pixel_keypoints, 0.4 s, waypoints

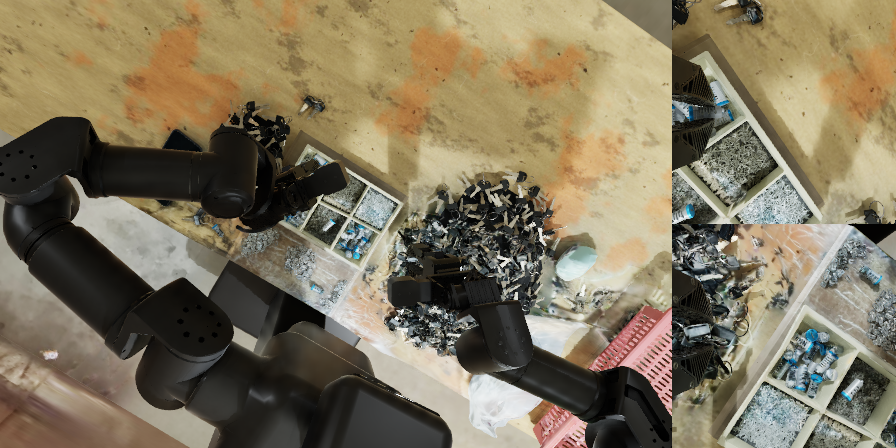R 165 76 1039, -26 -18 95, -4 -98 -19, 21. L -35 -106 1000, 31 -32 90, 40 90 18, 12. Camera 1069, 0 20 -98

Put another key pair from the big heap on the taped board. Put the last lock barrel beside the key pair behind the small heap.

R584582504556566498558553505 L451406488476395488472381490
